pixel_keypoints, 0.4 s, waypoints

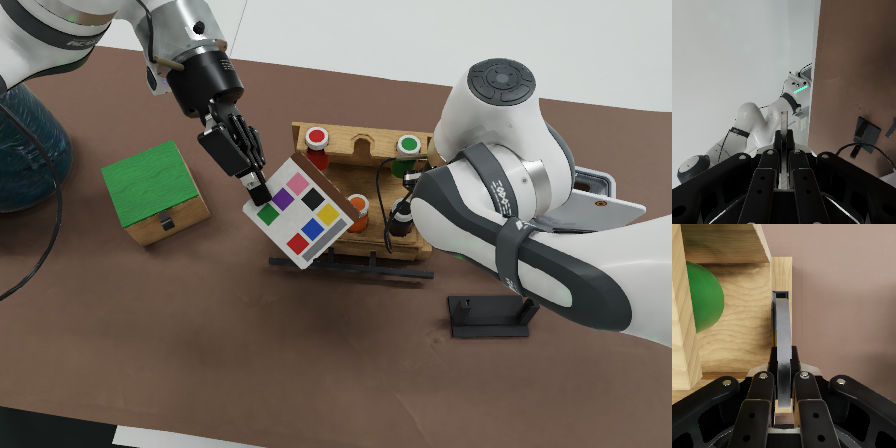R 174 -46 776, 0 30 95, 100 9 -3, 11. L -89 -36 512, 44 89 11, 14 -19 97, 7. Camera 777, 1 -42 -91

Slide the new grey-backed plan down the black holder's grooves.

R614423515589463512600465513 L379316500428454494423457506
